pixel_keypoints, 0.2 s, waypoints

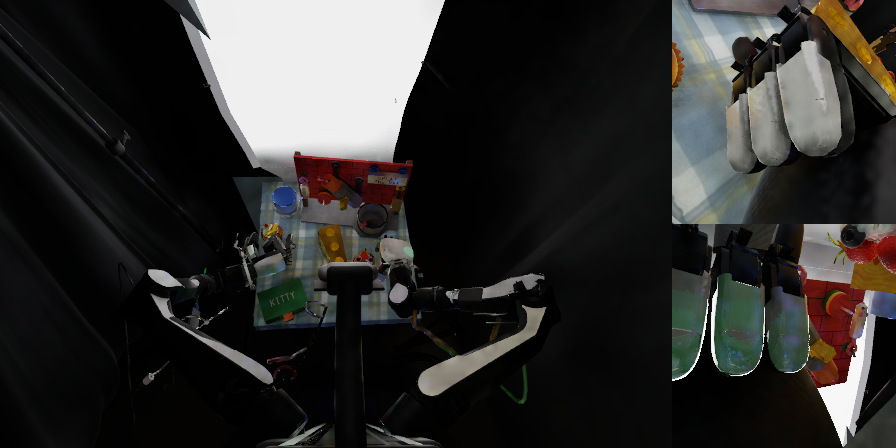R 118 124 1090, -72 10 69, -30 84 -44, 89, tips 44 137 70, 56 23 87, 27 85 -5, 45 78 -12, 57 81 -32. L -198 37 1119, 3 -39 92, 100 2 -2, 88, tips 31 -131 75, 37 -17 85, 18 -76 6, 34 -76 -8, 48 -75 -21. Camera 1076, -1 -47 -88

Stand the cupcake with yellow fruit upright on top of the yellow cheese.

R572559500543535502534587498t500499500 L429547506455521506418520505t500500500i500500500m500500500l500500500
